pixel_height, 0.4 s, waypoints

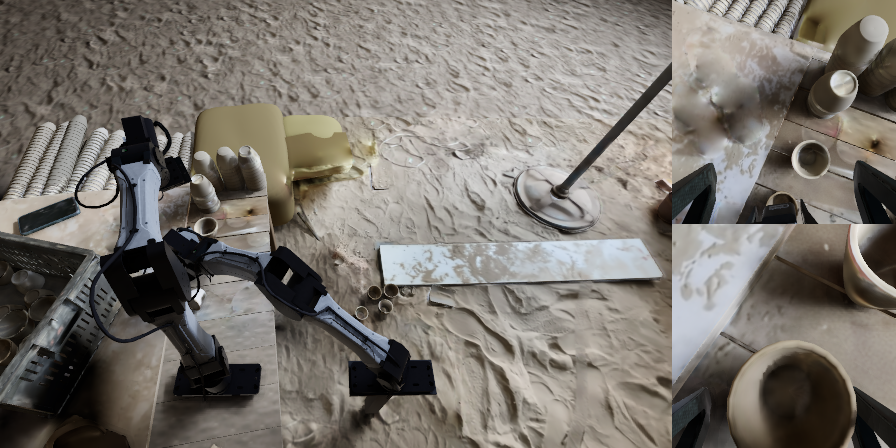R -376 915 496, -35 83 44, 78 0 62, 86. L -422 686 596, -29 83 48, 86 0 52, 85. Camera 1427, 2 82 57, 100 -2 0

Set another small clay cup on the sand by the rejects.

R198261515501500501491 L163184741500500500501
